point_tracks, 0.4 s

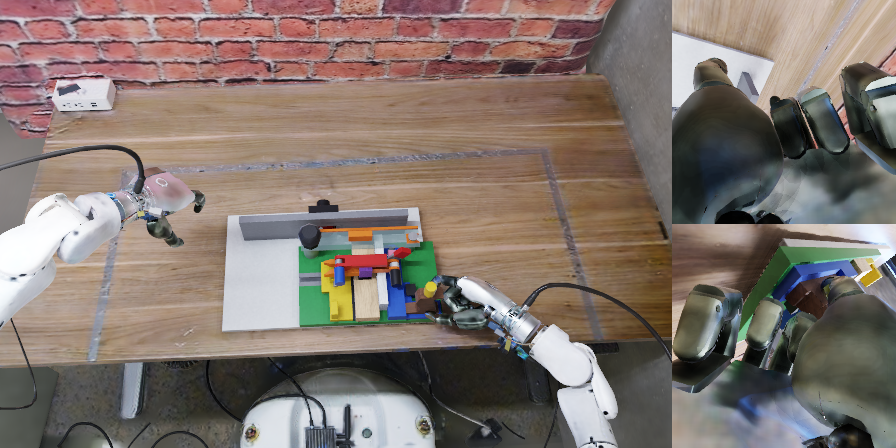R 185 167 1122, -96 17 20, 6 88 -48, 19, tips 43 -146 237, 43 -175 238, 32 -140 150, 53 -143 142, 67 -149 120. L -289 2 1052, 3 48 88, 31 -84 44, 63, tips -13 131 242, -13 206 239, 4 149 142, 22 154 132, 41 162 118. Camera 1123, 0 -48 -88
0: (487.7, 297.8, 1.098)
1: (426.0, 297.4, 1.131)
2: (428.6, 315.7, 1.113)
3: (0.043, -0.146, 0.237)
4: (0.043, -0.175, 0.238)
5: (0.032, -0.140, 0.150)
6: (0.053, -0.143, 0.142)
7: (0.067, -0.149, 0.120)
10: (164.5, 191.9, 0.947)
11: (193.1, 207.2, 1.071)
12: (174.3, 243.9, 1.034)
13: (-0.013, 0.131, 0.242)
14: (-0.013, 0.206, 0.239)
15: (0.004, 0.149, 0.142)
16: (0.022, 0.154, 0.132)
17: (0.041, 0.162, 0.118)

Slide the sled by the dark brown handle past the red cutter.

0: (481.7, 294.9, 1.101)
1: (421.0, 299.0, 1.130)
2: (422.3, 308.3, 1.120)
10: (164.5, 191.8, 0.947)
11: (193.4, 206.5, 1.071)
12: (173.9, 244.5, 1.033)
14: (-0.012, 0.205, 0.239)
16: (0.022, 0.153, 0.132)
